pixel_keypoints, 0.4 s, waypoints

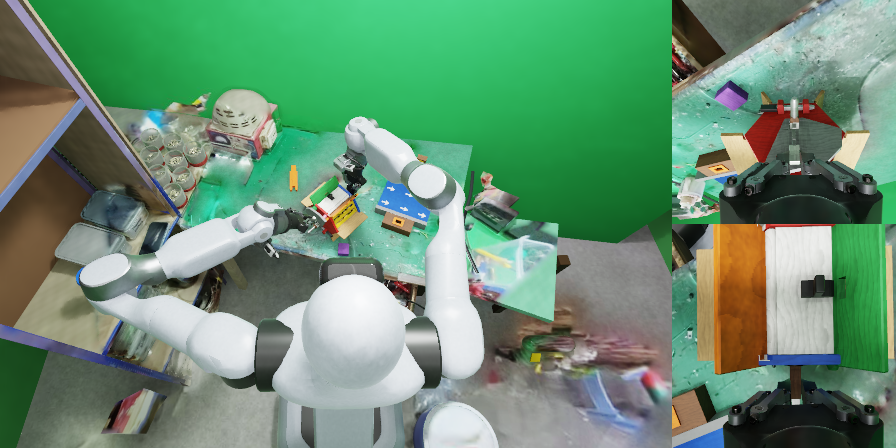R 55 -108 1369, -8 54 84, -72 -61 33, 12. L -77 -15 1249, 46 -5 89, -72 -61 33, 11. Camera 1247, 1 -48 -88

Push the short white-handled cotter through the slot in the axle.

R519424500517459502513453499 L458495507476490505480495508
